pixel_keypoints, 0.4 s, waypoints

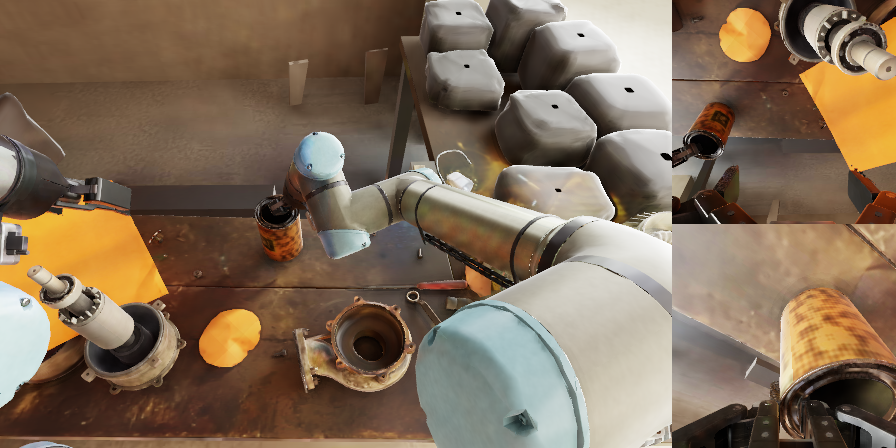R -100 -41 871, -25 21 94, -85 43 -32, 16. L -334 -23 519, -2 16 99, -100 0 -2, 88. Camera 815, 0 -60 -80

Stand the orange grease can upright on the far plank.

R467460519462478513454483519
